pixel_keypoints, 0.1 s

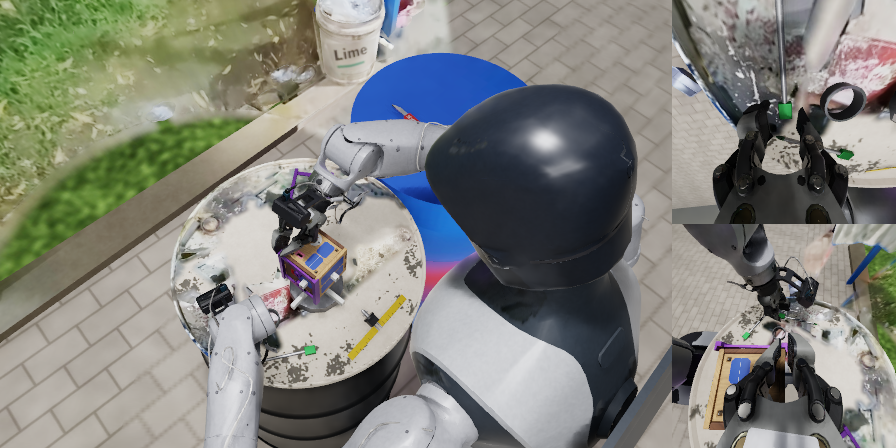R -111 56 1137, -57 82 9, -76 -56 32, 8. L -195 257 1223, -13 32 94, 84 -46 28, 34. Camera 1192, 0 -52 -86

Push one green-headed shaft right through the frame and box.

R479468500448545501441537499 L409667500414675496406682504
